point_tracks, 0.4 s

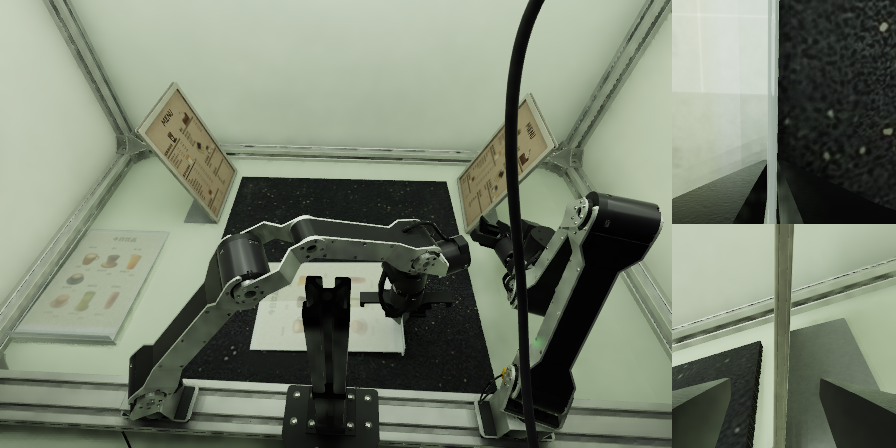R 366 -4 821, -4 -58 81, 94 24 22, 44. L 132 193 702, 6 67 74, 100 -1 -7, 4. Camera 684, 0 -67 -74
0: (514.6, 255.6, 0.723)
1: (479.8, 218.7, 0.813)
2: (502.8, 225.4, 0.828)
10: (407.2, 288.2, 0.613)
11: (407.5, 319.8, 0.701)
12: (395.7, 319.8, 0.703)

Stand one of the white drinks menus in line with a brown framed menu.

0: (506.0, 257.0, 0.700)
1: (468.9, 223.2, 0.797)
2: (495.8, 225.0, 0.803)
10: (404.9, 244.1, 0.653)
11: (407.7, 282.0, 0.736)
12: (398.8, 284.6, 0.733)
